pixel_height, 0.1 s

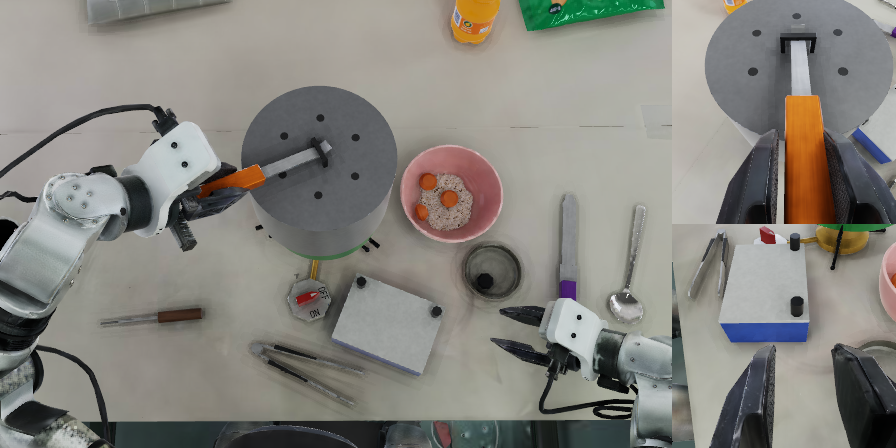R 197 822 122, -82 48 31, 36 0 93, 29. L -102 665 245, 68 62 39, 49 1 -87, 20. Camera 923, 0 96 29, 100 0 0

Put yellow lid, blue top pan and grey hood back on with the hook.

R505329101500500500501 L235185255501501499480
